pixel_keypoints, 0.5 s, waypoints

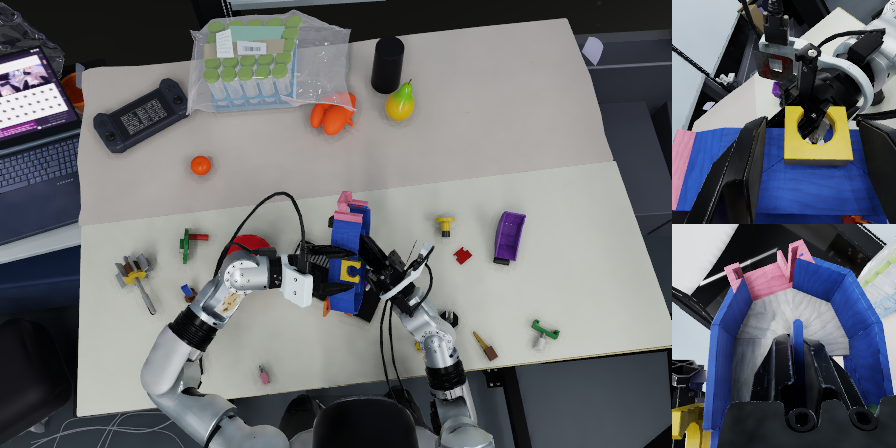R 36 20 855, -62 -78 -1, 28 -24 93, 5. L 19 74 812, 97 0 26, -8 96 27, 48. Camera 1021, -1 -36 -93

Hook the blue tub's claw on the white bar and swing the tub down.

R565600500519520503523516497 L414579486489608484492543484
